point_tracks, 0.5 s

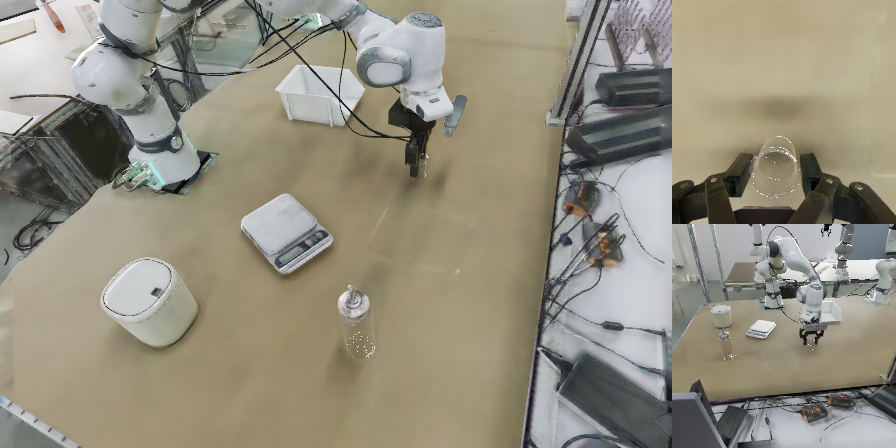R 212 -154 1027, 12 65 75, -40 72 -56, 50. Camera 731, -11 -65 -75
0: (419.8, 125.8, 0.937)
1: (421.8, 156.0, 1.047)
2: (414.0, 173.4, 1.007)

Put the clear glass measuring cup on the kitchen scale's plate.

0: (415.1, 105.3, 0.889)
1: (415.3, 144.0, 0.987)
2: (411.6, 151.8, 0.970)
